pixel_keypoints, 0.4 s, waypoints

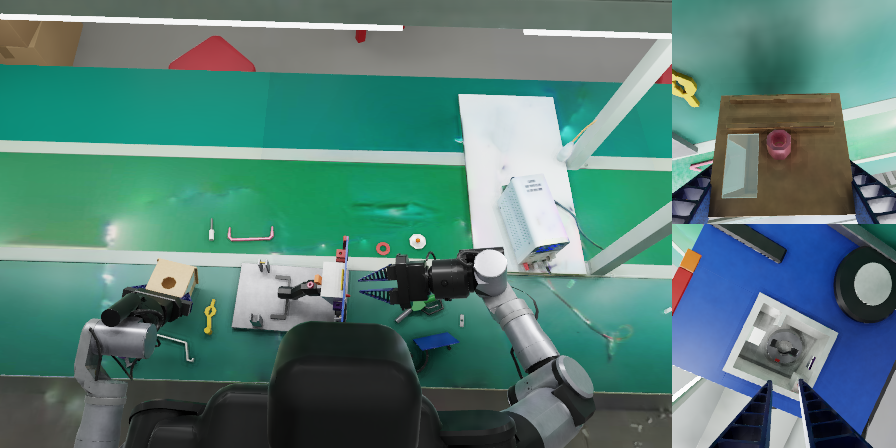R 63 142 1092, -94 8 34, 11 99 7, 24. L -413 167 1163, -3 -13 99, -97 -24 -6, 90. Camera 1227, 1 -41 -91

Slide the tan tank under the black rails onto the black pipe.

R578588500526580500528603500 L319599488321584490346602488
